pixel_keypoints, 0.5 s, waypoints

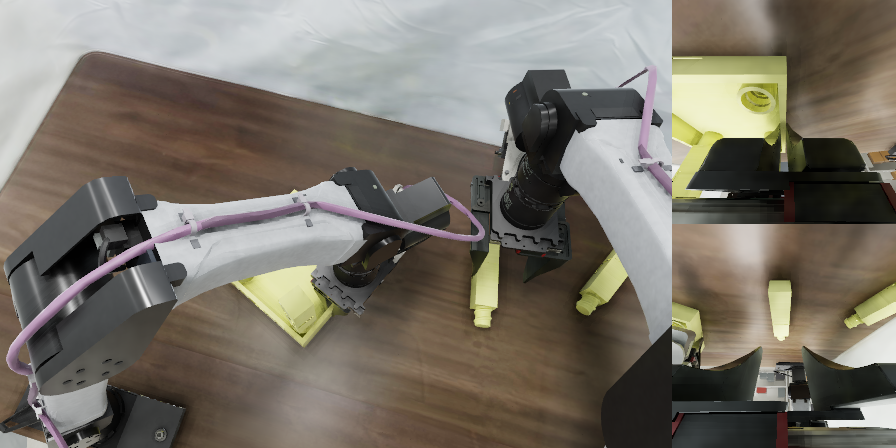R 213 54 621, 0 46 89, 99 14 -7, 62. L 0 112 670, -1 40 92, 76 60 -25, 6. Camera 683, 0 -37 -93

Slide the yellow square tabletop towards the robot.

R698494498632551498692565500 L503582488507623494496609491
